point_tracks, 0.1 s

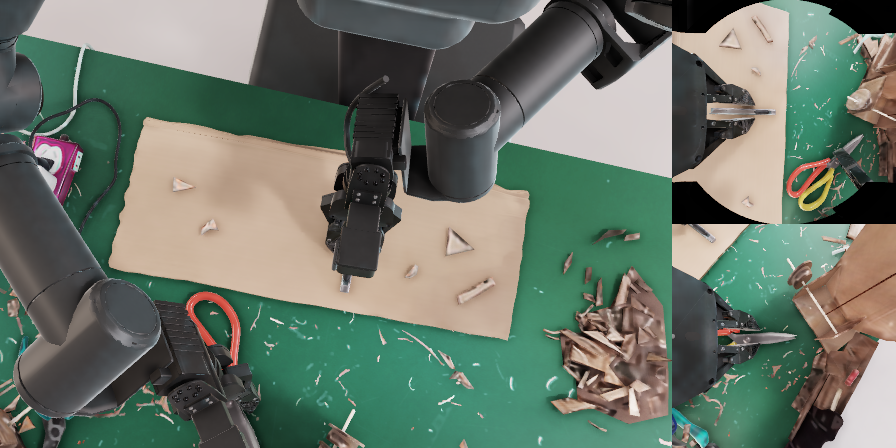R -136 241 937, 14 45 88, -89 44 -8, 27. L 22 32 975, -9 50 86, -99 -16 -1, 26. Camera 983, 0 -19 -98
0: (202.2, 387.2, 0.831)
1: (246.9, 402.5, 0.938)
2: (214.0, 419.3, 0.935)
10: (363.2, 200.6, 0.872)
11: (335.3, 245.3, 0.974)
12: (369.0, 251.0, 0.975)

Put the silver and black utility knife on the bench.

0: (202.1, 387.0, 0.831)
1: (252.0, 399.6, 0.939)
2: (208.7, 421.8, 0.934)
10: (362.9, 200.5, 0.871)
11: (344.1, 246.6, 0.975)
12: (358.8, 249.0, 0.975)
